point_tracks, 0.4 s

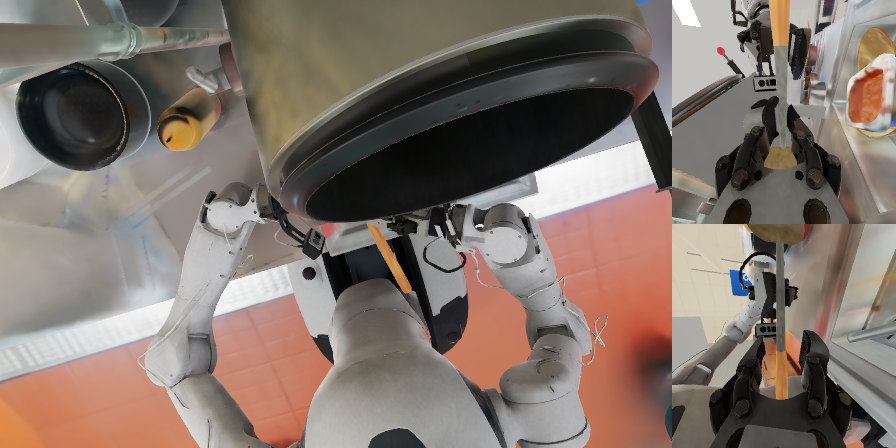R 73 -25 945, -94 -16 29, 33 -51 79, 49. L 26 -65 933, 97 -12 -21, 14 -44 89, 10. Camera 1059, 1 37 -93
0: (435.4, 221.1, 0.910)
1: (368.8, 220.2, 0.917)
2: (378.2, 202.8, 0.972)
10: (290.5, 198.4, 0.958)
11: (350.6, 187.2, 0.946)
12: (348.8, 193.0, 0.920)

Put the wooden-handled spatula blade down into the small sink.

0: (423.6, 219.4, 0.915)
1: (360.4, 213.2, 0.937)
2: (364.2, 206.4, 0.959)
10: (290.5, 198.3, 0.958)
11: (350.3, 188.0, 0.942)
12: (349.2, 191.9, 0.924)
